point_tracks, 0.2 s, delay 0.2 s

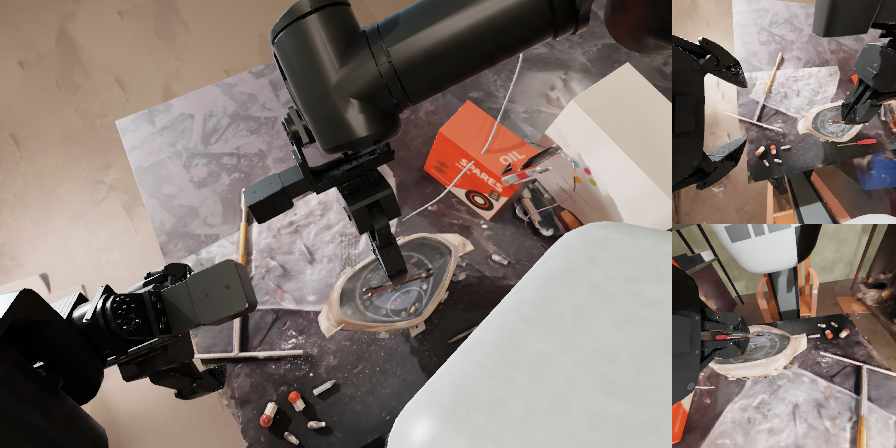R 82 73 655, 33 76 56, -27 -49 83, 4. L -154 130 610, 21 17 96, 34 91 -23, 92. Camera 772, 0 -32 -95
0: (370.0, 209.3, 0.587)
1: (399.2, 282.7, 0.645)
2: (392.6, 272.4, 0.664)
10: (161.1, 331.1, 0.494)
11: (227.2, 370.1, 0.596)
12: (202.2, 285.0, 0.623)

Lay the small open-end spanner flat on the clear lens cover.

0: (366.5, 210.5, 0.592)
1: (398.1, 282.1, 0.649)
2: (392.6, 273.8, 0.666)
10: (161.4, 331.2, 0.494)
11: (227.4, 370.2, 0.596)
12: (202.4, 285.2, 0.623)
